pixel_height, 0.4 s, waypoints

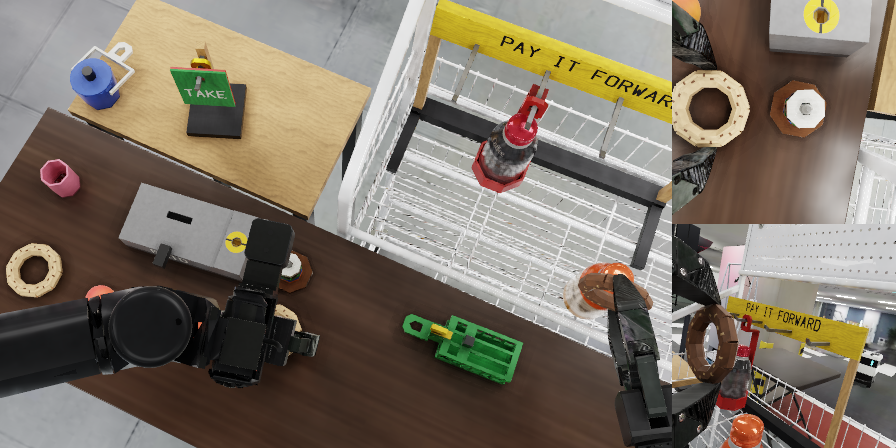R 299 764 166, -9 14 99, 26 96 -11, 74. L -84 989 147, 4 98 17, 97 0 -25, 74. Camera 985, 0 96 29, 100 0 0

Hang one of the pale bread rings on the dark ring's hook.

R615283221499499500486 L285317058516485482486
